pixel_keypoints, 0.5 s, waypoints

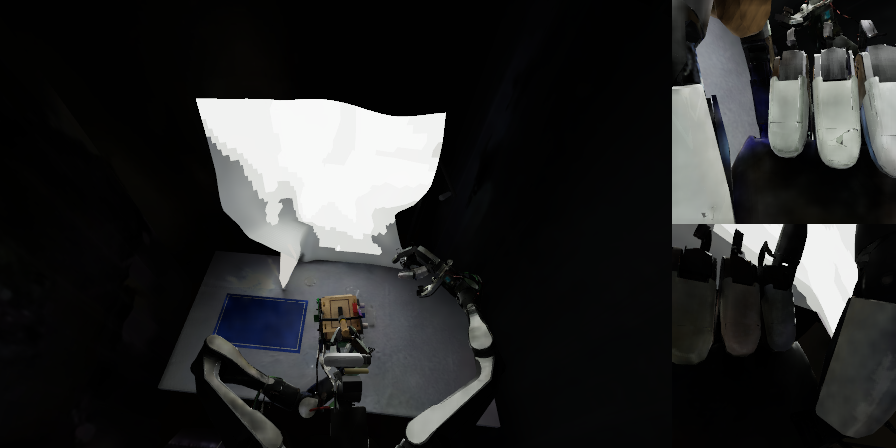R 227 158 1093, -90 -5 -42, 25 74 -62, 40, tips 43 105 70, 46 39 77, 26 76 6, 41 75 -7, 54 72 -21. L 30 339 961, -10 -36 93, 99 -14 6, 18, tips 44 -93 68, 44 -48 68, 25 -71 7, 30 -78 -18, 50 -69 -22. Camera 1209, 1 -64 -77

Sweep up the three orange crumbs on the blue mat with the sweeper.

R587564500558553503566577497t500500500i500501500 L515705502512659500506661501t499500500i500500500r500500500l500500500
